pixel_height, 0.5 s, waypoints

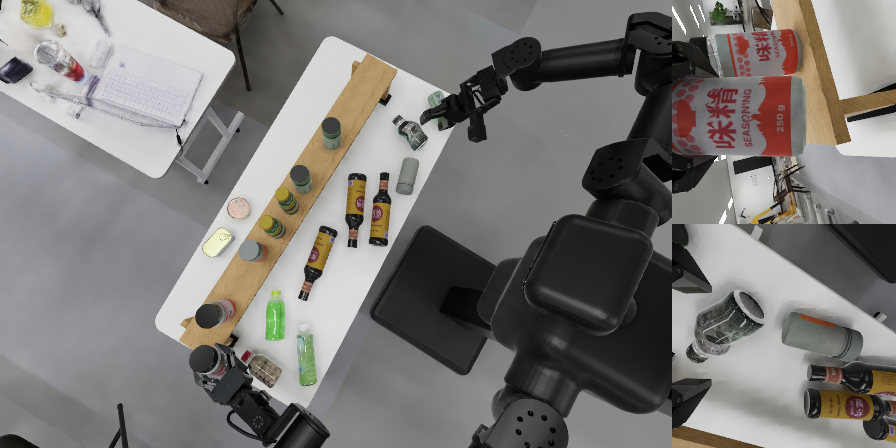R 305 1007 467, -55 82 -13, -83 -56 -3, 80. L -315 865 -211, -76 32 57, -64 -20 -74, 62. Camera 1124, 0 99 14, 100 0 0

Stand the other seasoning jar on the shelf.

R440112110521490477499 L192352256528487513479
